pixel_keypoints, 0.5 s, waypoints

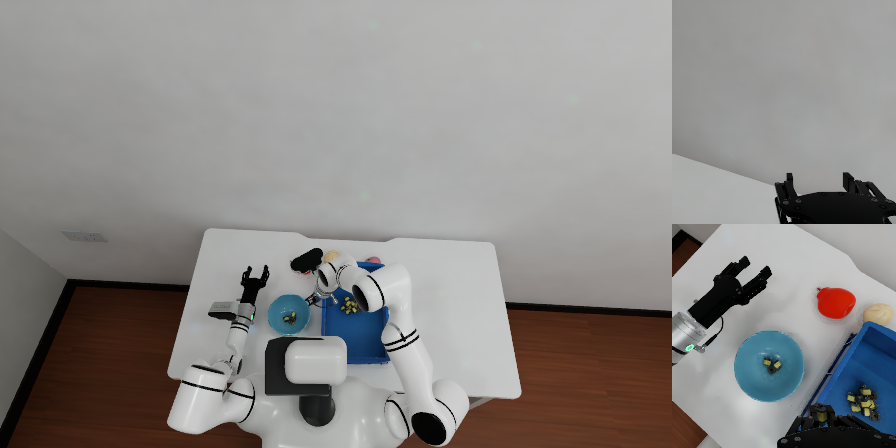R -61 239 1261, -18 39 90, 81 -46 36, 14. L -275 160 1391, 15 -80 58, 93 -9 -36, 62. Camera 1417, 1 -54 -84

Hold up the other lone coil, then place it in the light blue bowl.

R473622578462632572466626569
